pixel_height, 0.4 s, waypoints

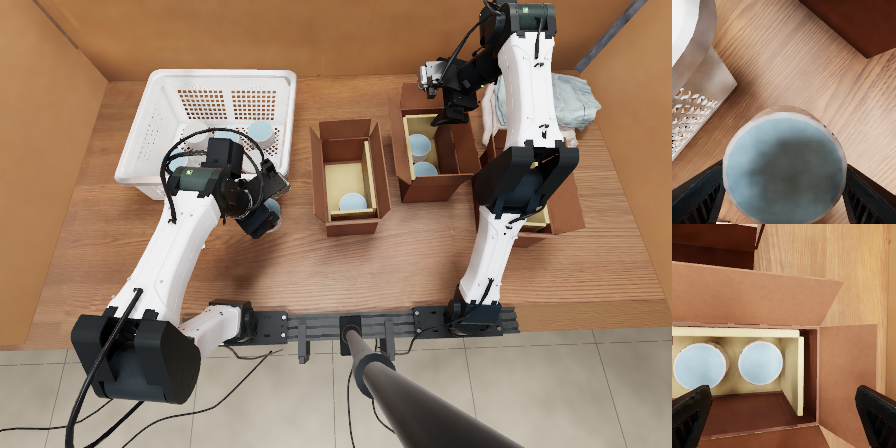R 223 583 502, -41 90 17, -5 -21 98, 90. L -166 660 262, 20 96 20, 66 2 -75, 72. Camera 790, 0 94 34, 100 0 0

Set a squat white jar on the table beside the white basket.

R436104206500500500501 L272229086499512498459
